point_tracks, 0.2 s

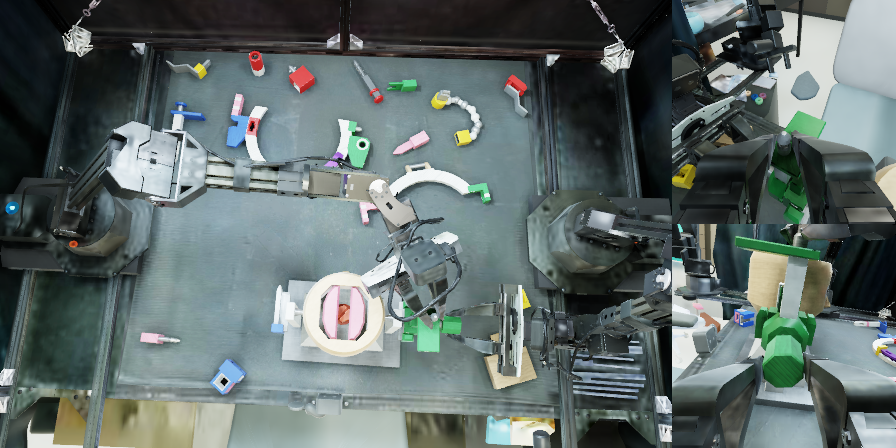R 196 171 874, -100 -5 2, 6 -99 12, 28. L 149 142 783, 41 89 21, -89 44 -11, 12. Camera 1008, 0 -27 -96
0: (523.2, 328.9, 0.872)
1: (451.5, 339.0, 0.871)
2: (452.4, 310.5, 0.877)
10: (403.7, 248.3, 0.758)
11: (424.8, 322.5, 0.782)
12: (442.9, 312.9, 0.785)

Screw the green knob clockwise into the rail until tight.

0: (522.6, 326.4, 0.870)
1: (451.6, 328.0, 0.867)
2: (451.0, 316.7, 0.877)
10: (404.6, 247.1, 0.759)
11: (429.0, 319.3, 0.784)
12: (440.4, 313.3, 0.786)
